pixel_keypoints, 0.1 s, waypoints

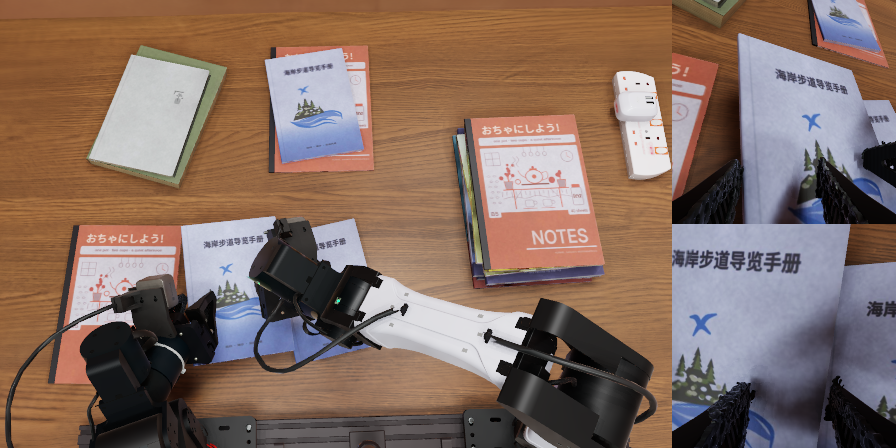R -91 89 838, -47 -1 88, 87 -16 46, 41. L -201 110 807, 19 -57 80, 94 -13 -32, 41. Camera 897, 0 -32 -95

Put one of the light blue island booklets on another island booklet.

R477606469413604456446589464 L343713501402618496369622501
